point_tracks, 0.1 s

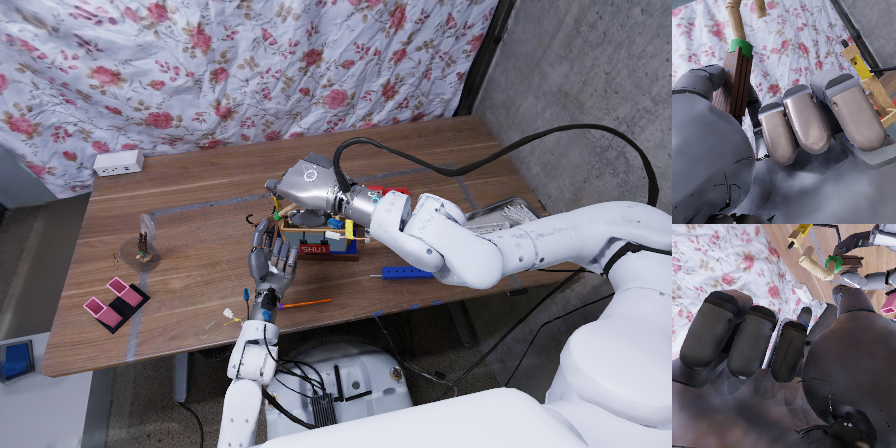R -91 -35 628, -34 16 93, 51 86 4, 29, tips -46 -136 236, -45 -174 240, -20 -140 138, -1 -141 133, 16 -150 128. L -146 -8 719, 24 -89 -39, 41 -28 87, 13, tips -80 151 210, -81 178 216, -43 153 124, -25 150 119, -9 162 112. Camera 878, 0 -57 -83
0: (303.5, 189.0, 0.517)
1: (281.0, 194.3, 0.627)
2: (294.4, 216.5, 0.629)
3: (-0.046, -0.136, 0.236)
4: (-0.045, -0.174, 0.240)
5: (-0.020, -0.140, 0.138)
6: (-0.001, -0.141, 0.133)
7: (0.016, -0.150, 0.128)
10: (260.1, 266.9, 0.766)
11: (272.6, 218.1, 0.733)
12: (263.7, 222.2, 0.705)
13: (-0.080, 0.151, 0.210)
14: (-0.081, 0.178, 0.216)
15: (-0.043, 0.153, 0.124)
16: (-0.025, 0.150, 0.119)
17: (-0.009, 0.162, 0.112)

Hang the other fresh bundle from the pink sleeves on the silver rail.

0: (302.1, 198.0, 0.538)
1: (279.0, 198.8, 0.647)
2: (293.3, 221.0, 0.652)
10: (260.1, 267.0, 0.766)
11: (271.0, 218.9, 0.728)
12: (265.6, 221.4, 0.710)
13: (-0.080, 0.150, 0.210)
